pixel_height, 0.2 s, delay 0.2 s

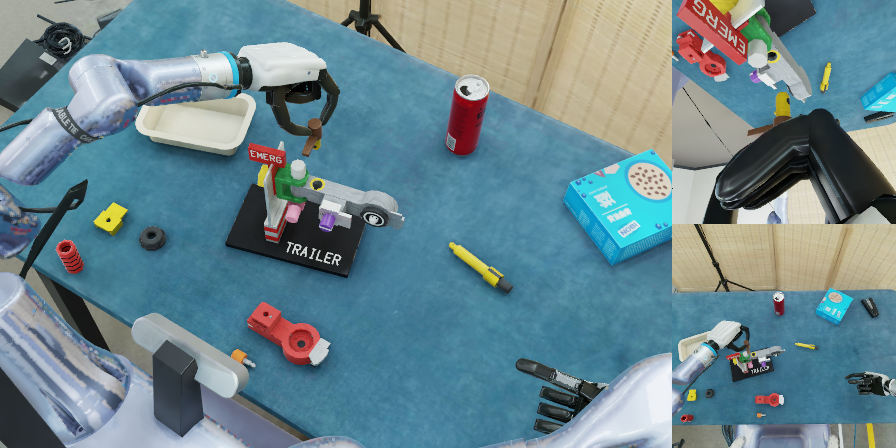R 235 965 422, -62 -4 78, 29 91 28, 44, tips -25 90 119, -43 123 140, -31 76 72, -48 78 65, -63 79 55. L -28 874 734, 49 74 -47, 76 -8 65, 18, tips 8 96 110, 30 111 137, 28 79 84, 44 75 72, 59 76 62. Camera 1135, 0 83 55, 100 0 0

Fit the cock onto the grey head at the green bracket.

R525368170500500500507t500500500 L318164197493499507482t500500500i500500500l500500500
